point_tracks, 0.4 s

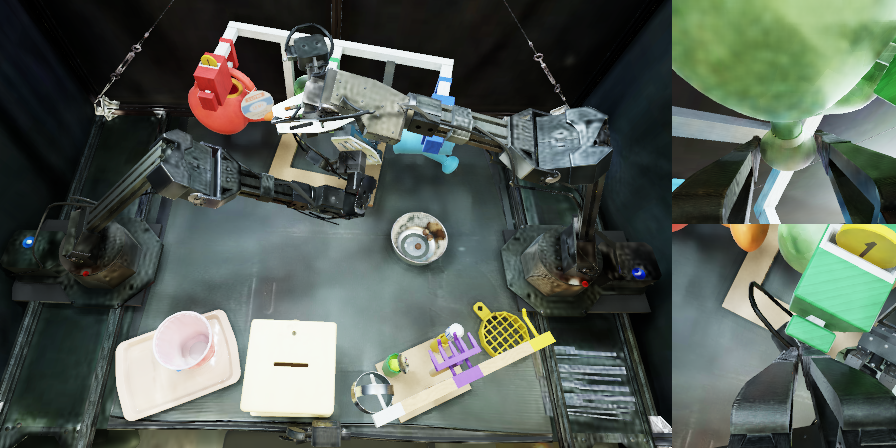R -36 -177 746, -15 -5 99, 96 -23 13, 0. L 62 -246 828, 9 -99 15, -48 -17 -86, 36. Camera 840, 2 -45 -89
0: (324.2, 112.0, 0.627)
1: (311.1, 127.8, 0.744)
2: (321.7, 125.5, 0.747)
10: (361.9, 159.2, 0.810)
11: (360.7, 95.9, 0.804)
12: (372.2, 107.7, 0.852)

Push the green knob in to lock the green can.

0: (319.2, 124.6, 0.616)
1: (305.5, 138.9, 0.733)
2: (316.3, 136.5, 0.736)
10: (361.8, 159.3, 0.809)
11: (358.7, 94.1, 0.796)
12: (374.0, 109.3, 0.857)
